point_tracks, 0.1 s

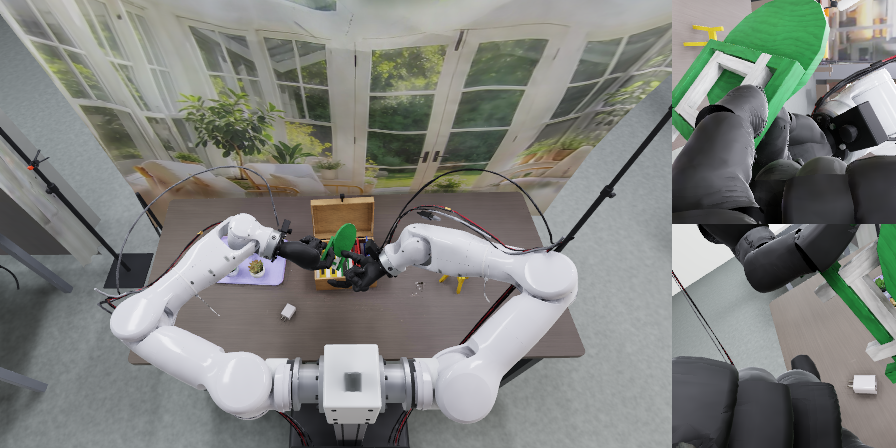R -2 124 1097, -75 -30 59, 40 -91 5, 66, tips -13 -100 203, -4 -187 200, -2 -123 118, 10 -123 107, 24 -120 99. L -21 75 1091, 64 -6 77, 75 29 -60, 7, tips -12 131 192, -16 148 189, -28 122 116, -12 121 111, 6 120 103. Camera 1365, -2 -57 -82
0: (369.2, 284.2, 1.027)
1: (329.2, 281.8, 1.095)
2: (341.4, 253.8, 1.100)
3: (-0.013, -0.100, 0.203)
4: (-0.004, -0.187, 0.200)
5: (-0.002, -0.123, 0.118)
6: (0.010, -0.123, 0.107)
7: (0.024, -0.120, 0.099)
10: (298.5, 256.1, 0.999)
11: (332.3, 252.3, 1.083)
12: (325.2, 249.1, 1.100)
13: (-0.012, 0.131, 0.192)
14: (-0.016, 0.148, 0.189)
15: (-0.028, 0.122, 0.116)
16: (-0.012, 0.121, 0.111)
17: (0.006, 0.120, 0.103)

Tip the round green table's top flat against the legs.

0: (371.9, 285.7, 1.021)
1: (331.3, 283.3, 1.089)
2: (343.8, 254.6, 1.093)
4: (-0.003, -0.187, 0.199)
10: (298.5, 256.0, 0.999)
11: (331.3, 251.8, 1.086)
12: (326.1, 249.4, 1.098)
13: (-0.013, 0.131, 0.192)
